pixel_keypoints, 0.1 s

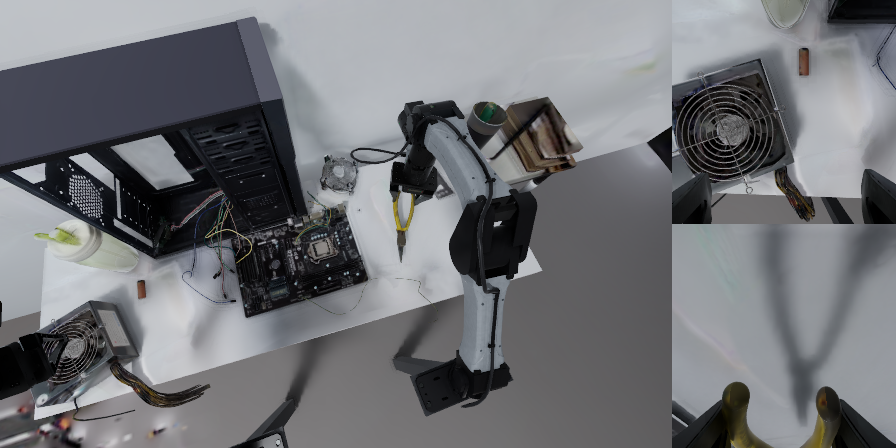R 172 -63 775, -6 53 84, 99 17 -3, 52. L -469 195 483, -14 -8 99, 94 -31 11, 74. Camera 771, 0 -37 -93

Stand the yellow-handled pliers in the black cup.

R620378352588416395614422394 L129759500233670500167704500
